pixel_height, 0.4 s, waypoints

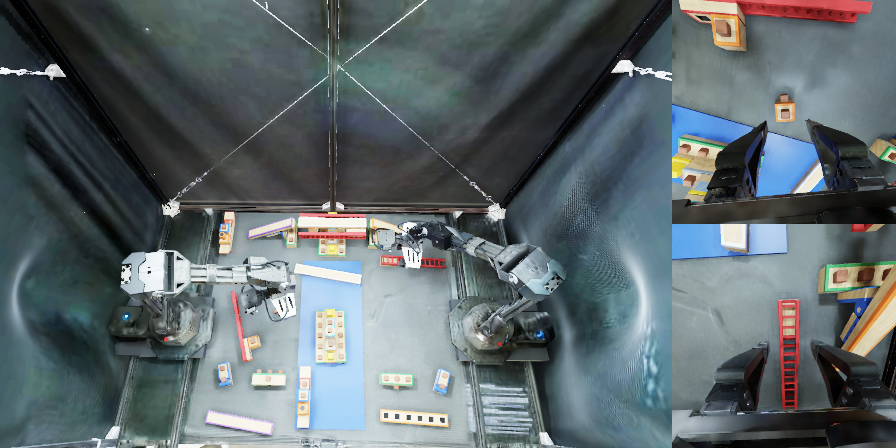R 219 1177 473, -26 97 1, 4 0 100, 53. L -159 1168 313, -16 99 -6, -38 -1 93, 52. Camera 1233, 1 89 45, 100 -1 0

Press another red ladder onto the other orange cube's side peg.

R395261018500500500501 L282308018499501501501
